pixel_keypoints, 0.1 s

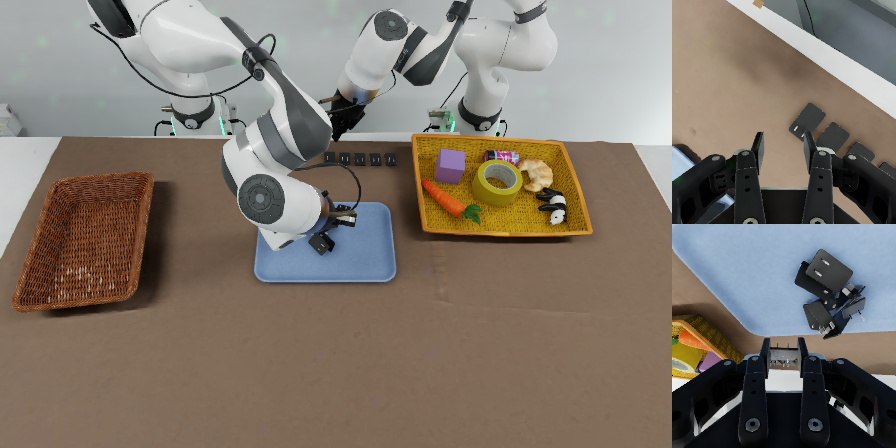R 1 -14 942, 32 7 95, -93 -18 32, 29. L -17 -213 1111, -35 47 81, 77 -35 53, 41. Camera 868, 2 -58 -81

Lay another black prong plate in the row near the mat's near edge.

R468459519499468517491467509 L522323493505363492492374492
